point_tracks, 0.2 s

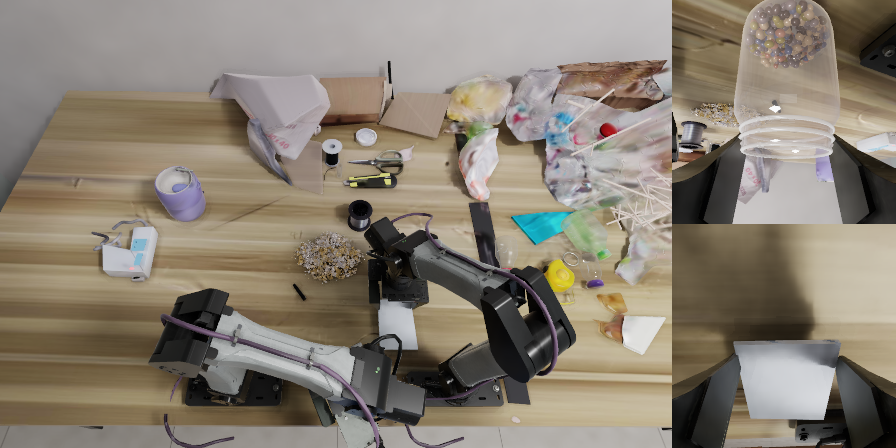R 139 186 934, 3 41 91, 100 -1 -3, 76. L -12 267 768, -15 29 94, -90 35 -25, 66. Camera 926, 2 -54 -84
0: (401.4, 290.3, 0.824)
1: (374.8, 303.5, 0.935)
2: (416.0, 303.2, 0.933)
10: (339.8, 365.4, 0.654)
11: (309.2, 372.5, 0.757)
12: (349.6, 353.2, 0.779)

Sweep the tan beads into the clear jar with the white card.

0: (404.6, 283.9, 0.834)
1: (379.1, 297.6, 0.943)
2: (413.0, 297.6, 0.944)
10: (335.4, 342.4, 0.672)
11: (308.8, 350.0, 0.776)
12: (340.5, 333.5, 0.795)
